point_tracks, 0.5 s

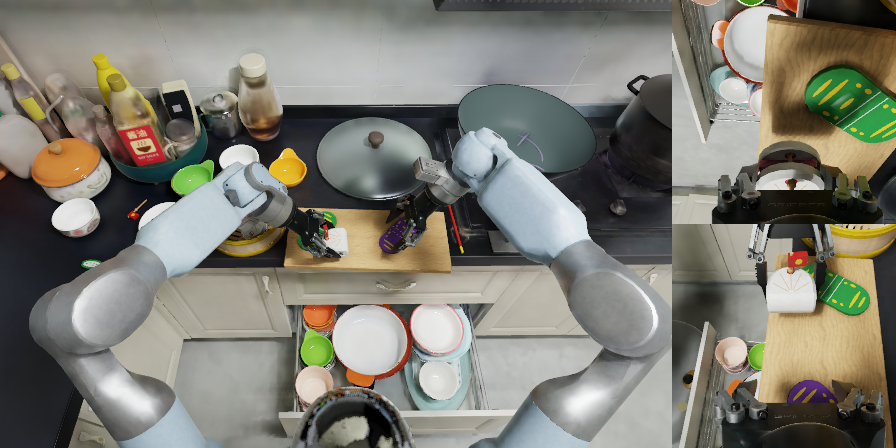R 128 30 962, -47 53 70, -5 -81 58, 82. L 3 50 977, 64 41 65, -7 -81 58, 66. Camera 891, 0 -58 -82
0: (420.7, 208.3, 0.877)
1: (392.3, 254.7, 0.932)
2: (386.9, 219.1, 0.991)
10: (303.1, 224.6, 0.899)
11: (336.1, 230.3, 1.002)
12: (338.7, 260.1, 0.953)

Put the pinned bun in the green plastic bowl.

0: (420.7, 208.3, 0.877)
1: (392.3, 254.7, 0.932)
2: (386.9, 219.0, 0.991)
10: (303.6, 224.0, 0.896)
11: (337.4, 236.4, 0.987)
12: (338.8, 252.0, 0.962)
